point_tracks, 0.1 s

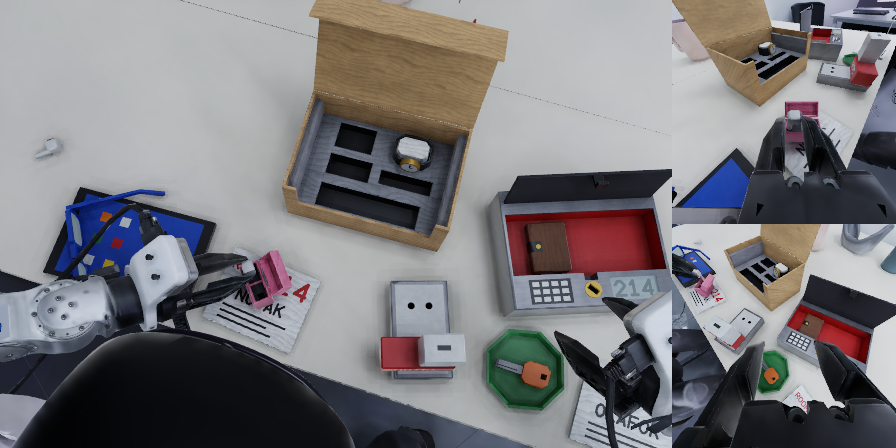R 223 89 539, -42 -44 79, 85 -50 18, 51. L -97 48 628, 86 -23 46, 38 88 -29, 15. Camera 669, 0 -31 -95
0: (711.1, 417.8, 0.444)
1: (556.1, 345.8, 0.533)
2: (618.1, 303.8, 0.546)
10: (123.3, 303.4, 0.573)
11: (247.7, 285.5, 0.623)
12: (236.2, 255.1, 0.633)

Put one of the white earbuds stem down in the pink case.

0: (710.8, 417.9, 0.444)
1: (555.9, 345.7, 0.533)
2: (617.8, 303.8, 0.546)
10: (125.3, 302.5, 0.576)
11: (246.2, 278.0, 0.629)
12: (239.6, 260.6, 0.635)
